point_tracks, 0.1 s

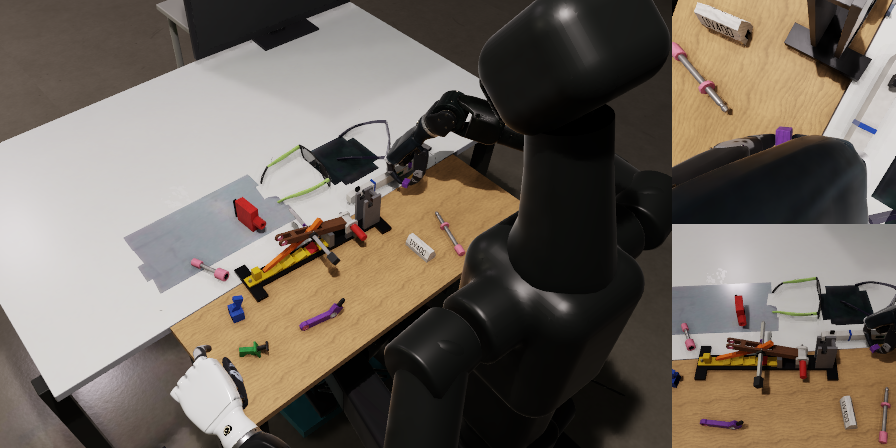R 161 -91 1454, 5 90 42, -89 -15 43, 13, tips -30 90 169, -32 129 175, -33 99 117, -52 101 114, -69 103 109. L -190 209 1018, -13 -31 94, -73 -62 -30, 24, tips -7 88 173, -7 135 184, 6 98 122, 25 101 123, 44 103 122. Camera 1054, 0 -68 -74
0: (406.3, 133.3, 1.403)
1: (413.3, 185.0, 1.447)
2: (399.7, 183.2, 1.461)
3: (-0.030, 0.090, 0.169)
4: (-0.032, 0.129, 0.175)
5: (-0.033, 0.099, 0.117)
6: (-0.052, 0.101, 0.114)
7: (-0.069, 0.103, 0.109)
10: (212.8, 397.2, 0.905)
11: (206.0, 347.0, 1.011)
12: (227.6, 362.4, 1.025)
13: (-0.007, 0.088, 0.173)
14: (-0.007, 0.135, 0.184)
15: (0.006, 0.098, 0.122)
16: (0.025, 0.101, 0.123)
17: (0.044, 0.103, 0.122)

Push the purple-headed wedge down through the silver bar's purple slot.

0: (403.2, 129.7, 1.391)
1: (406.7, 181.9, 1.436)
2: (398.4, 180.8, 1.445)
10: (212.8, 397.2, 0.905)
11: (204.8, 346.2, 1.011)
12: (228.8, 363.2, 1.025)
